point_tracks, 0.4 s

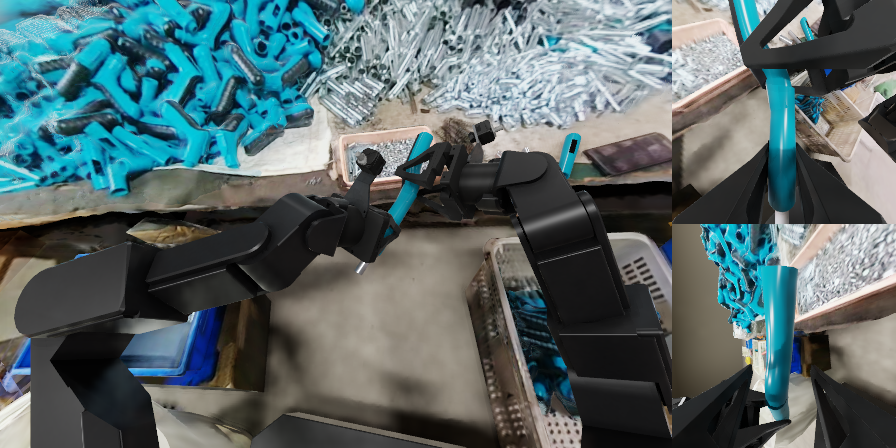R 123 -66 512, -71 -10 69, 58 47 67, 67. L 81 7 497, 70 4 71, 64 38 -66, 27. Camera 1149, -8 -50 -86
0: (490.3, 184.1, 0.429)
1: (400.0, 167.5, 0.483)
2: (422.9, 197.4, 0.541)
10: (333.1, 225.2, 0.412)
11: (399.2, 234.5, 0.482)
12: (376.4, 222.7, 0.513)

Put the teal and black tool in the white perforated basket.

0: (489.7, 184.0, 0.429)
1: (405.7, 175.7, 0.498)
2: (417.2, 190.6, 0.527)
10: (333.1, 225.3, 0.412)
11: (392.3, 230.9, 0.491)
12: (382.7, 225.9, 0.504)
